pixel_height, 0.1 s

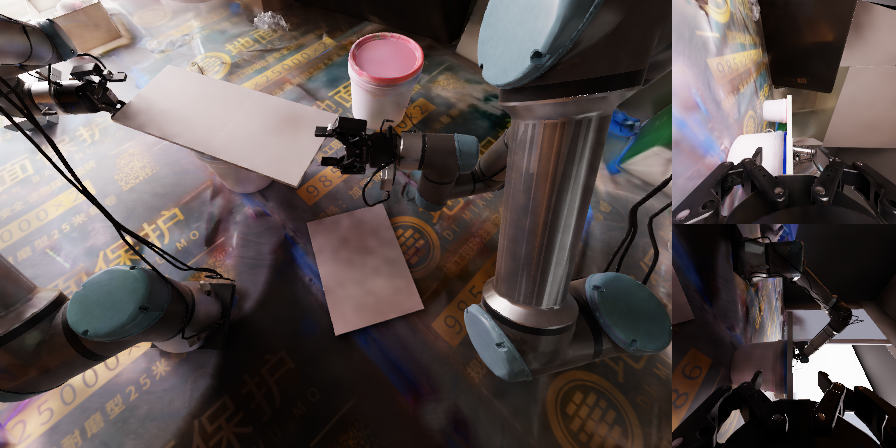R -50 454 403, -99 7 14, -6 -100 1, 88. L -507 455 584, 99 5 12, 5 -100 0, 87. Camera 651, -2 90 43, 100 2 0

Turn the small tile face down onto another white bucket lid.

R315147196500500500499 L142094196500500500499
